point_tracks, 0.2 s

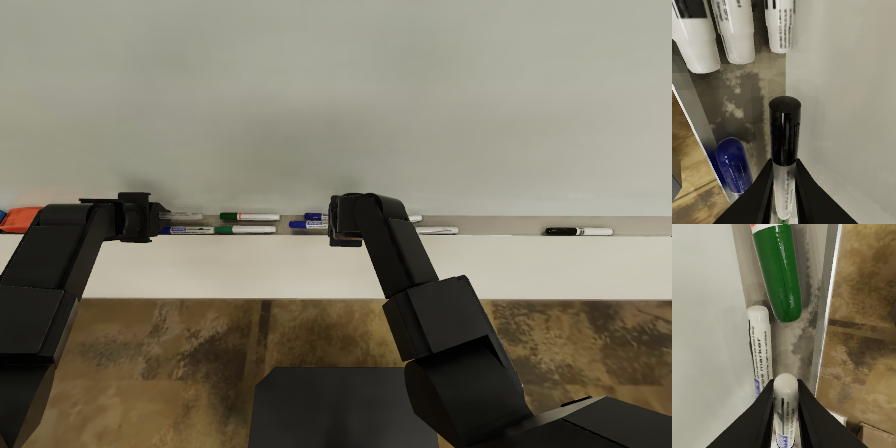R 10 3 681, -13 10 99, -3 99 -10, 17. L -395 -19 689, 16 -7 98, 1 -100 -7, 16. Base. Camera 622, 0 -50 -87
0: (349.4, 219.5, 0.563)
1: (340.4, 217.4, 0.683)
2: (340.0, 233.4, 0.679)
10: (119.4, 218.4, 0.571)
11: (164.7, 208.1, 0.688)
12: (165.1, 223.6, 0.691)
base: (0.000, 0.000, 0.000)

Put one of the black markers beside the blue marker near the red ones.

0: (351.3, 221.5, 0.572)
1: (343.1, 222.3, 0.692)
2: (343.1, 232.2, 0.690)
10: (123.1, 219.0, 0.579)
11: (167.5, 210.2, 0.696)
12: (167.9, 222.9, 0.698)
base: (0.000, 0.000, 0.001)
